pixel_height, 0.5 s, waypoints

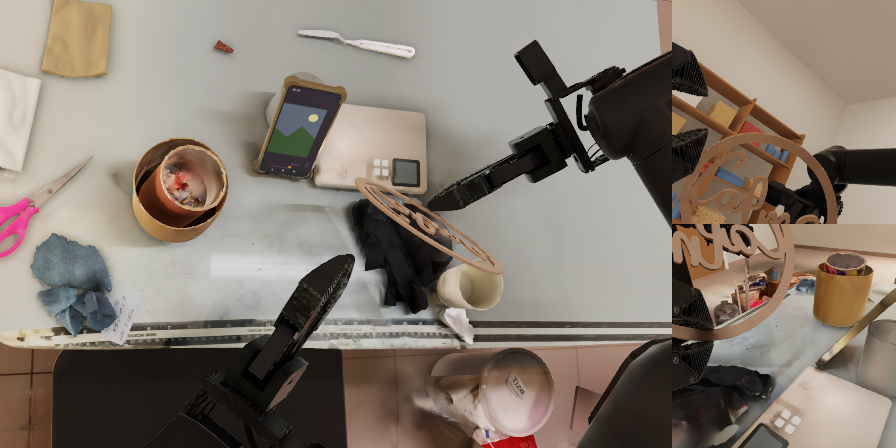R 403 748 166, -71 56 -42, 47 83 32, 11. L 223 619 74, 43 -43 80, 54 83 15, 32. Camera 866, 33 93 17, 94 -33 0

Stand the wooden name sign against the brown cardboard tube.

R428207127496497501489 L358276250510504505499
